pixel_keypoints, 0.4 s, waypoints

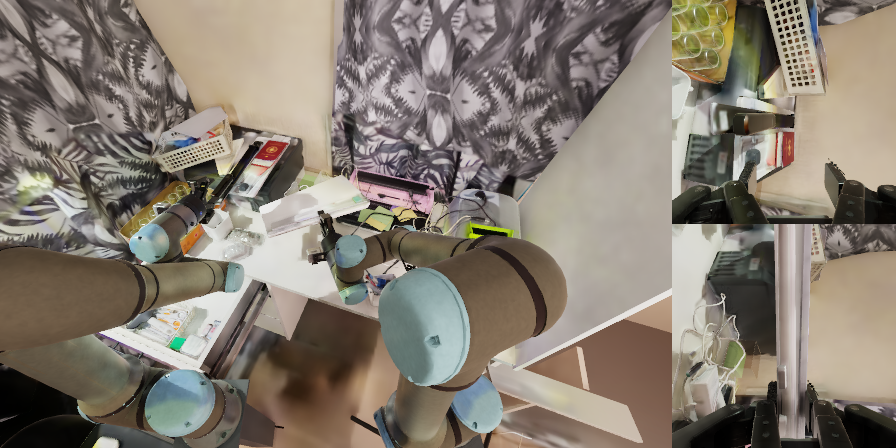R -48 -25 968, -32 -68 66, -2 -70 -72, 23. L -385 -107 908, 10 -52 85, 1 -85 -52, 61. Camera 919, 1 -63 -77

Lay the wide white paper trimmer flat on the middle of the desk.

R469563464476526469476519487 L312433391338402425341438409
